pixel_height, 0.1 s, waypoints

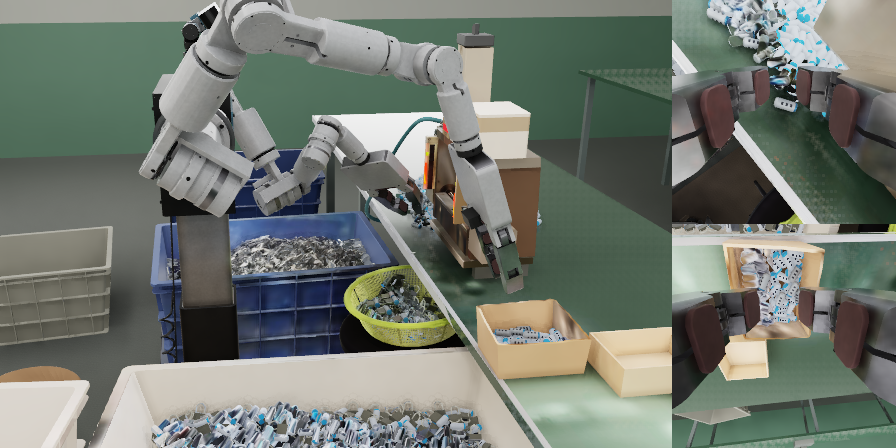R 332 593 1310, 33 93 13, -14 -8 99, 51. L 227 714 2084, 54 68 49, 81 -26 -53, 41. Camera 769, 0 34 94, 100 0 0

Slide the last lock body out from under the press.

R507279177501499499502 L414209056504504496496
